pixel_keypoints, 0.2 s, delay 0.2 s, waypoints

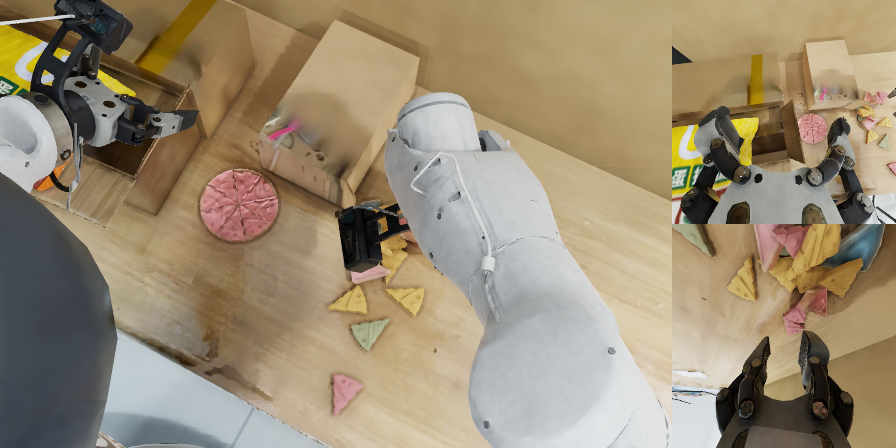R 136 19 966, 14 35 92, -14 -92 37, 40. L -207 -154 869, 48 -42 77, 82 54 -22, 120. Camera 965, 0 -37 -93

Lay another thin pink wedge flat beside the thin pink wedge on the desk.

R616458510624541511612481508
